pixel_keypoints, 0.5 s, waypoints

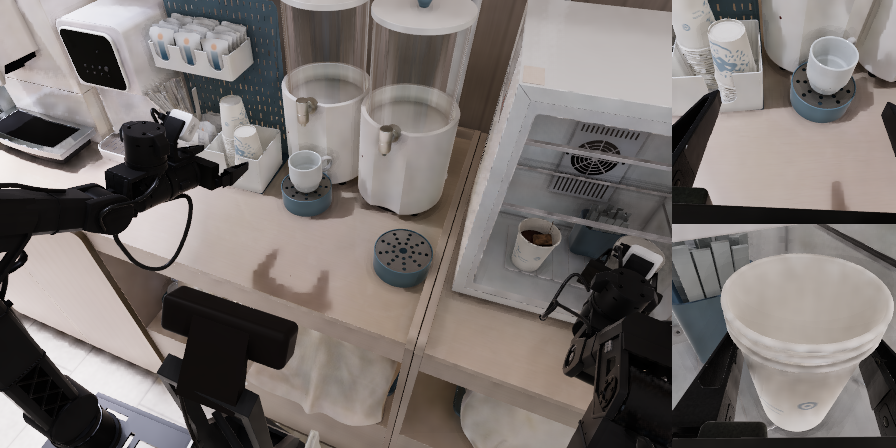R 508 70 744, 67 -49 56, 74 49 -47, 65. L -210 -122 787, 45 -41 79, 88 34 -32, 100. Camera 722, -1 -69 -73

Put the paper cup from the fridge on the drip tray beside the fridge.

R732663397719567416772599427 L337432500413416499360386501
